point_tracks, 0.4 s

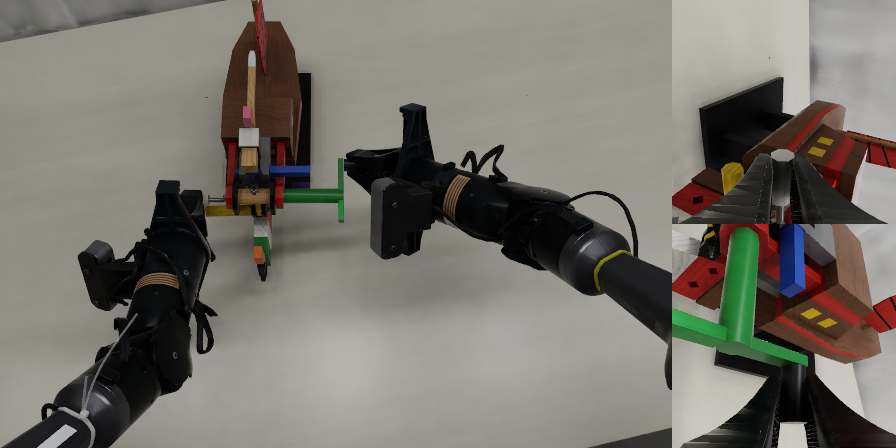R 27 -65 825, -71 -31 63, -1 -90 -44, 12. L -160 -20 817, 4 -66 75, 1 -75 -66, 11. Camera 904, 0 -33 -94
0: (448.4, 195.7, 0.750)
1: (360.6, 178.7, 0.832)
2: (360.8, 151.6, 0.818)
10: (167.7, 283.9, 0.727)
11: (189.0, 194.7, 0.807)
12: (192.4, 216.4, 0.828)

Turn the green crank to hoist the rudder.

0: (448.4, 195.9, 0.750)
1: (360.7, 173.9, 0.830)
2: (360.8, 156.8, 0.821)
10: (168.1, 284.4, 0.728)
11: (189.4, 199.4, 0.813)
12: (191.7, 213.5, 0.826)
